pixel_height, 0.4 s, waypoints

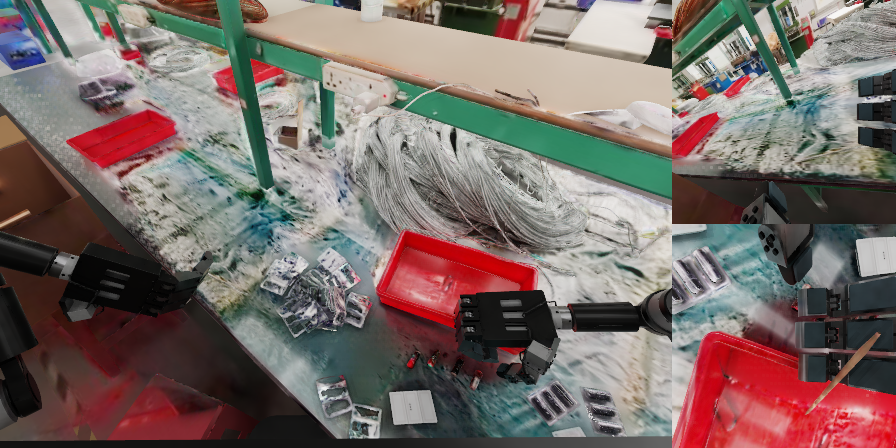R 320 698 257, 27 95 -13, 63 -28 -73, 9, tips -111 -72 125, -88 -85 117, -64 -102 117, -43 -121 111. L -424 570 422, -31 35 89, 95 5 31, 114, tips -111 41 144, -161 174 130, -136 197 129, -109 215 122. Base. Camera 768, -1 72 70, 100 1 0

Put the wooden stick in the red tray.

R490361075491500503499t500500500i500500500m499499500r500500500 L148268198500500501500t500500500i500500500m501499500 B500500500
